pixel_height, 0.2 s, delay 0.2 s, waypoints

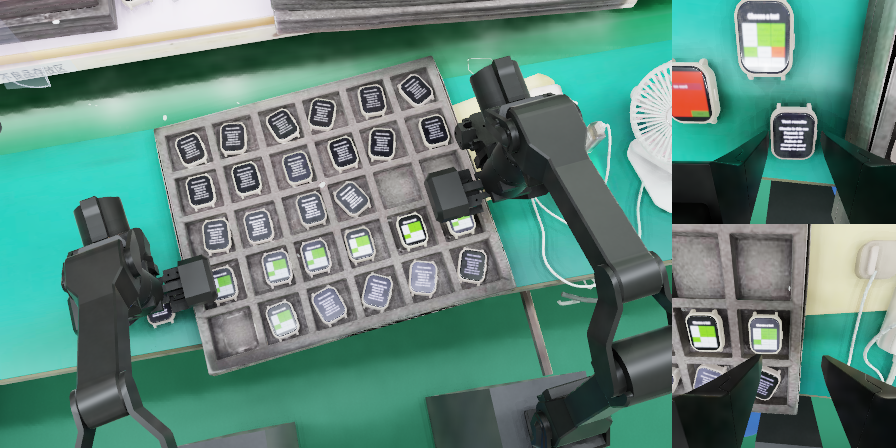R 207 909 278, -1 100 0, 96 1 27, 45. L -253 985 143, -1 100 1, 96 0 29, 43. Camera 1012, 0 97 26, 100 0 0

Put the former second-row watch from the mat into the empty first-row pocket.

R489198103501500499501 L159305020500500500502
